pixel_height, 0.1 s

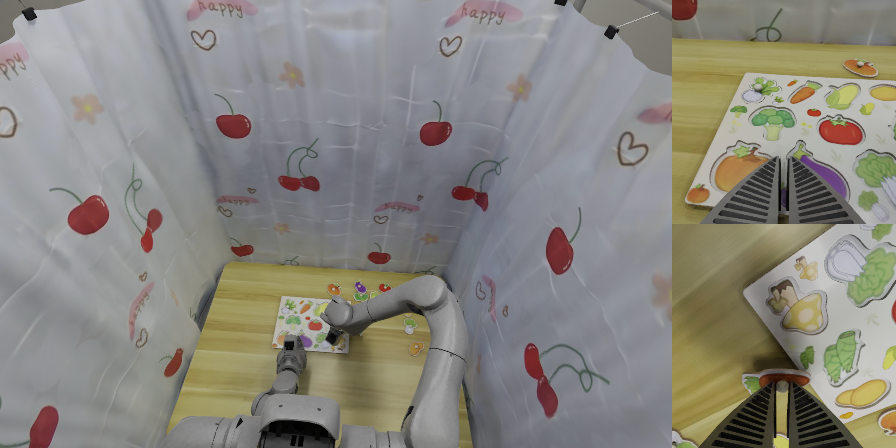R 78 1231 570, 23 93 30, -80 0 60, 12. L -150 1255 523, -2 65 76, 100 1 2, 7. Camera 1277, 0 74 67, 100 0 0

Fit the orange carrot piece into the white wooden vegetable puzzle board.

R345320050501470500488 L296339022500500500493
